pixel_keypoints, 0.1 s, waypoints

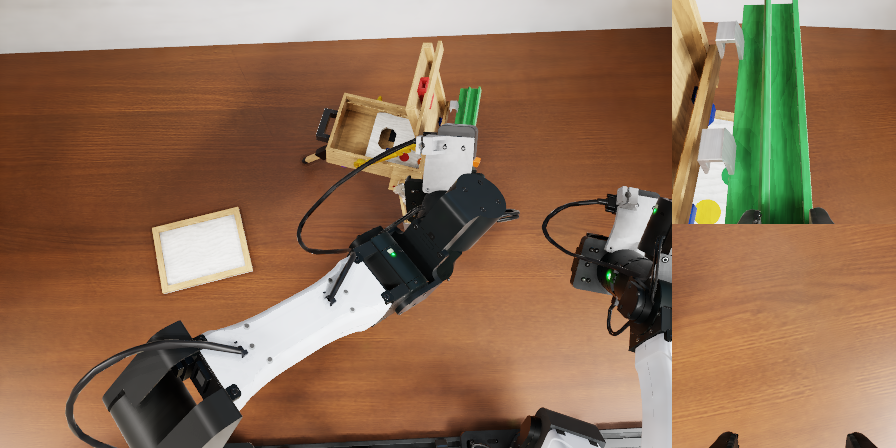R 355 38 762, 11 -21 97, 98 18 -7, 34. L 165 -77 738, 34 -63 70, 93 11 -36, 16. Camera 896, 0 -37 -93

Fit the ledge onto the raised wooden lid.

R794582501740536500776547501 L598489502625412510611411502
